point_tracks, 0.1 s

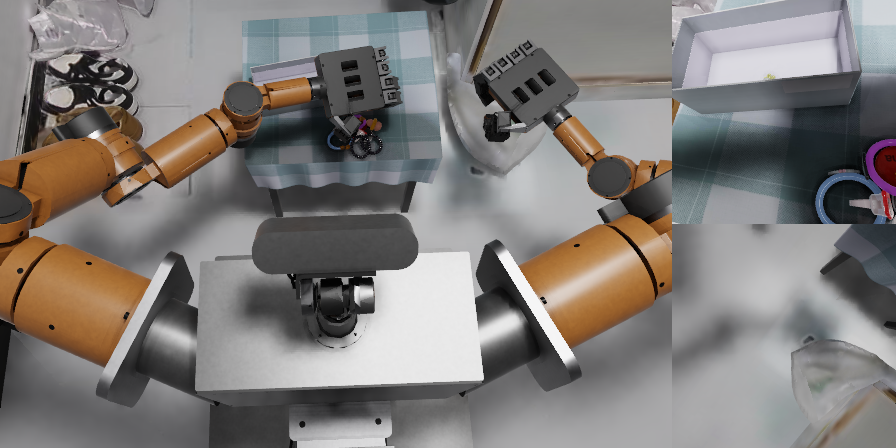R 331 -252 1316, -7 26 96, -5 96 -27, 34, tips -96 -77 146, -93 -111 149, -68 -127 147, -37 -90 43, -19 -109 35. L 58 -254 1363, -15 17 97, 62 -76 23, 69, tips -96 70 152, -116 141 154, -91 160 152, -37 90 43, -19 109 34. Camera 1279, -1 -34 -94
0: (509.0, 79.6, 1.200)
1: (489.5, 95.6, 1.323)
2: (490.0, 118.3, 1.308)
3: (-0.096, -0.077, 0.146)
4: (-0.093, -0.111, 0.149)
5: (-0.068, -0.127, 0.147)
6: (-0.037, -0.090, 0.043)
7: (-0.019, -0.109, 0.035)
10: (372.9, 89.3, 1.246)
11: (373.9, 96.0, 1.373)
12: (349.7, 124.6, 1.353)
13: (-0.096, 0.070, 0.152)
14: (-0.116, 0.141, 0.154)
15: (-0.091, 0.160, 0.152)
16: (-0.037, 0.090, 0.043)
17: (-0.019, 0.109, 0.034)

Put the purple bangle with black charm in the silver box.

0: (508.9, 79.7, 1.200)
1: (489.4, 95.9, 1.322)
2: (489.9, 118.1, 1.309)
4: (-0.094, -0.112, 0.149)
7: (-0.019, -0.109, 0.036)
10: (371.1, 89.0, 1.250)
11: (372.1, 96.3, 1.377)
12: (348.2, 124.2, 1.357)
13: (-0.096, 0.071, 0.152)
15: (-0.092, 0.160, 0.152)
16: (-0.037, 0.091, 0.043)
